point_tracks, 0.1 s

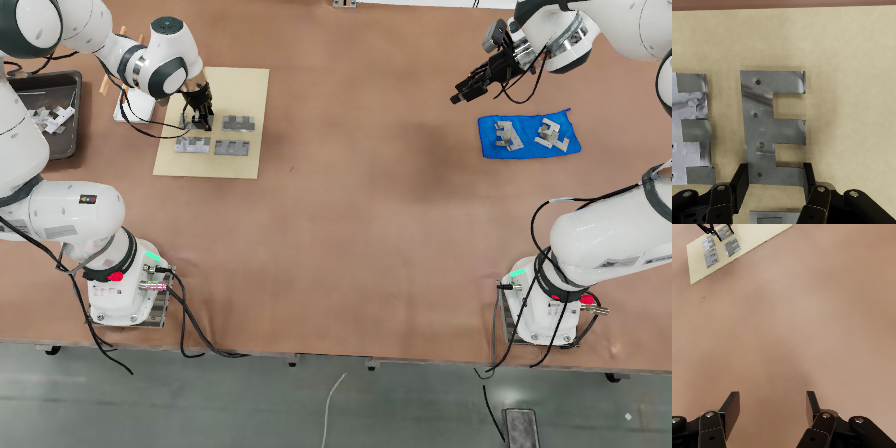R 324 -349 1114, -64 27 72, 39 -69 61, 62. L -383 -310 1250, -2 38 93, 4 -93 38, 51. Camera 1067, 2 -37 -93
0: (497.9, 69.9, 1.028)
1: (453.3, 101.7, 1.089)
2: (459.9, 86.6, 1.139)
10: (197.2, 94.4, 1.139)
11: (210.5, 111.2, 1.263)
12: (206.9, 130.9, 1.236)

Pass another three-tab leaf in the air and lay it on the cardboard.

0: (497.9, 69.9, 1.028)
1: (453.3, 101.7, 1.088)
2: (459.9, 86.5, 1.139)
10: (197.2, 94.3, 1.139)
11: (210.1, 113.3, 1.260)
12: (207.4, 128.5, 1.240)
